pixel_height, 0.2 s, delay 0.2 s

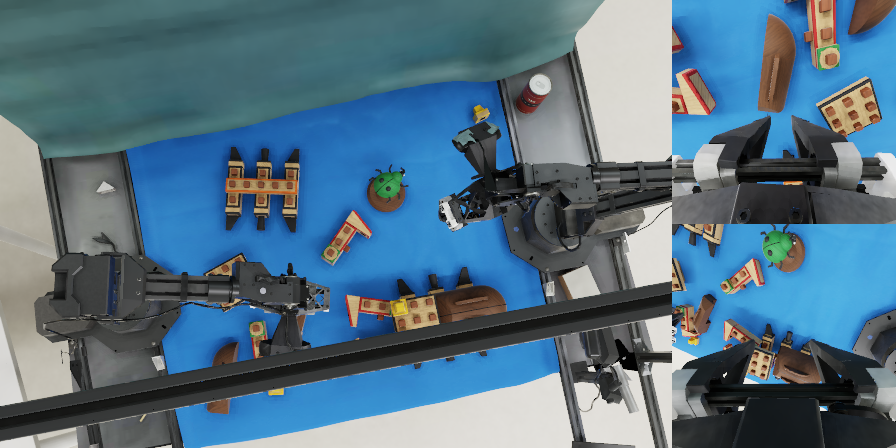R 225 1133 263, -31 95 0, 87 28 40, 66. L -97 1270 110, -5 100 0, -100 -5 4, 23. Camera 1399, 0 98 21, 100 0 0

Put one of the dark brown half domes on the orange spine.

R461211265500500500501 L295312114499523495499
